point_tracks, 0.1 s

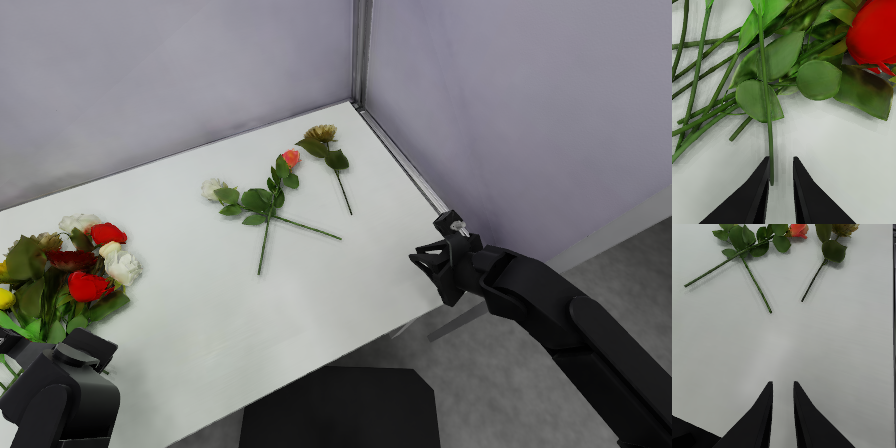R 143 55 518, -55 -16 82, 71 -61 36, 16. L -419 229 502, -45 23 86, 44 -79 44, 17. Base. Camera 606, 1 -50 -87
0: (485.0, 276.6, 0.420)
1: (412.2, 262.5, 0.512)
2: (424.8, 249.1, 0.525)
10: (62.4, 375.4, 0.398)
11: (95.4, 349.6, 0.510)
12: (77.6, 371.5, 0.494)
base: (0.000, 0.000, 0.000)

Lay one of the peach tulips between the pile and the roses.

0: (485.0, 276.7, 0.420)
1: (412.1, 262.5, 0.512)
2: (424.8, 249.0, 0.525)
10: (63.6, 375.9, 0.401)
11: (96.3, 349.9, 0.513)
12: (77.9, 372.4, 0.496)
